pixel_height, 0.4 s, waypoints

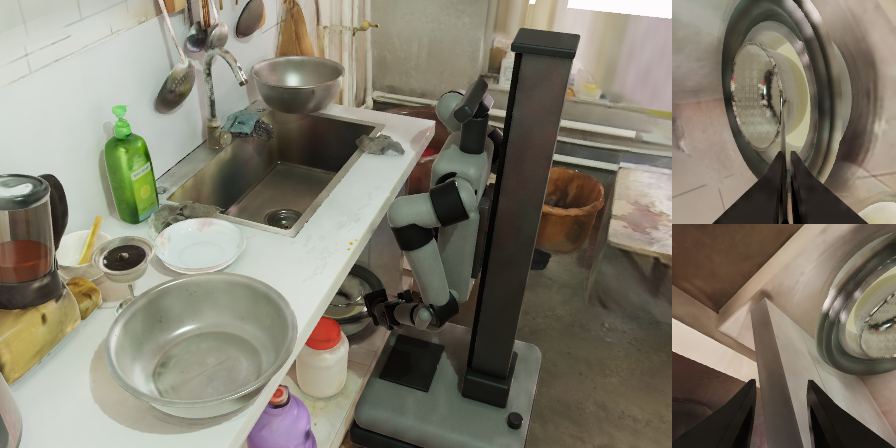R 292 1338 1812, -29 94 15, -88 -20 -44, 32. L 113 1414 1607, -24 59 77, 30 80 -51, 4. Camera 1618, 0 56 83, 100 0 0

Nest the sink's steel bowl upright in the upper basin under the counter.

R423248280500500500501 L371309186500500500496
